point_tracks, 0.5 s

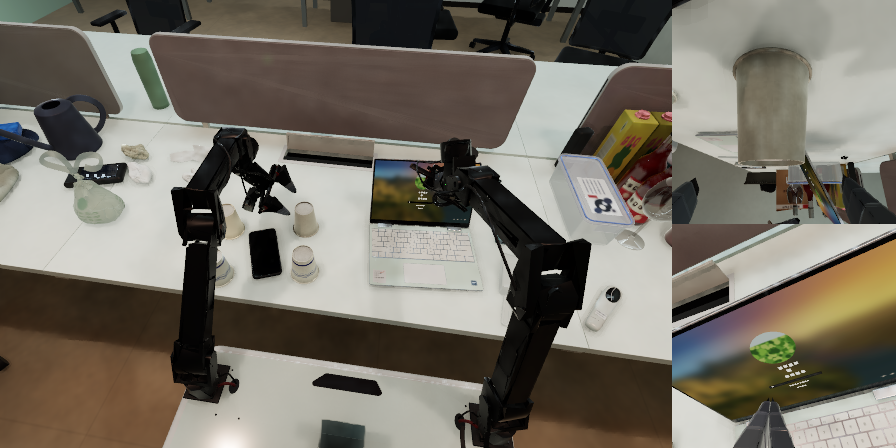R 254 -108 912, -2 -13 99, 88 47 8, 0. L -129 -65 982, 69 54 48, 12 -75 66, 87. Camera 810, 0 -65 -76
0: (449.1, 183.0, 0.793)
1: (430.2, 180.7, 0.911)
2: (436.7, 184.4, 0.912)
10: (255.7, 175.0, 0.924)
11: (293.8, 187.9, 1.017)
12: (285.9, 214.6, 0.947)

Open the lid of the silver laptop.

0: (443.6, 181.0, 0.829)
1: (426.0, 179.0, 0.947)
2: (432.4, 182.6, 0.949)
10: (270.5, 177.0, 0.891)
11: (307.3, 192.3, 0.973)
12: (301.6, 211.5, 0.940)
